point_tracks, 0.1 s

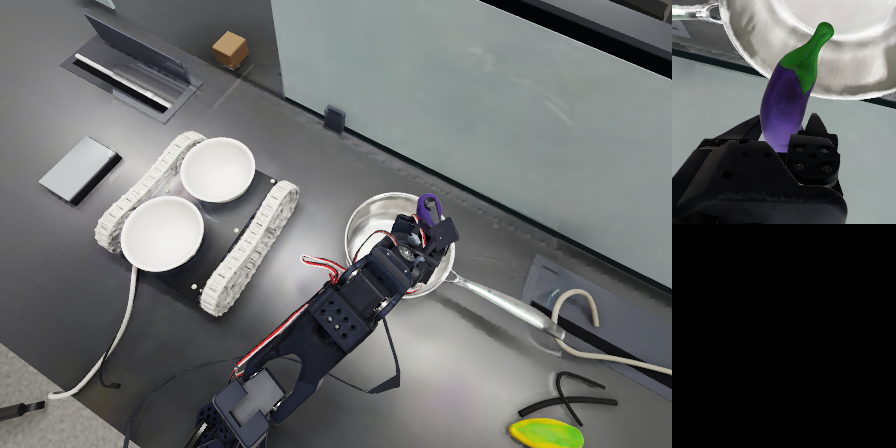R 124 2 457, 49 -22 84, -84 -37 39, 30. Camera 577, 4 -35 -93
0: (395.5, 250.6, 0.356)
1: (441.1, 232.4, 0.447)
2: (407.3, 219.3, 0.467)

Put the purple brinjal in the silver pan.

0: (394.4, 252.4, 0.363)
1: (428.7, 231.5, 0.461)
2: (412.5, 225.3, 0.470)
